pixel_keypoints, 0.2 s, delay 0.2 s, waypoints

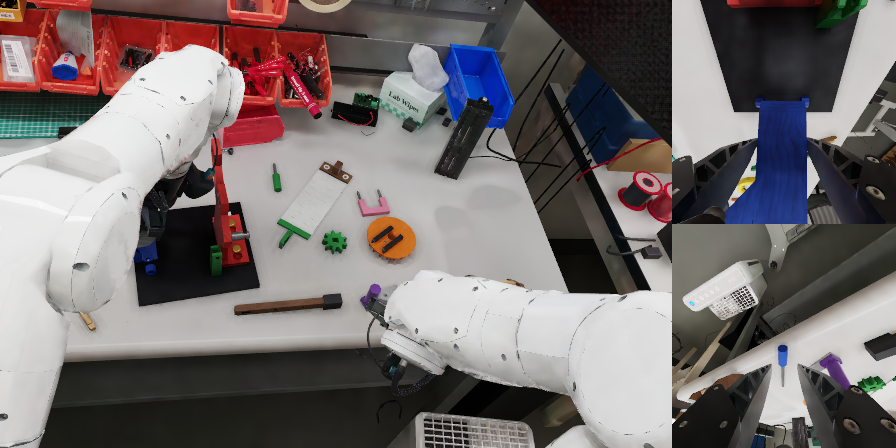R 119 165 929, 3 21 98, -88 -45 13, 29. L -317 5 886, -49 59 64, 28 80 -53, 52. Camera 858, 18 -58 -79

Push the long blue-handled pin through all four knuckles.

R580649500588665500558643500 L318432500298518513296494488
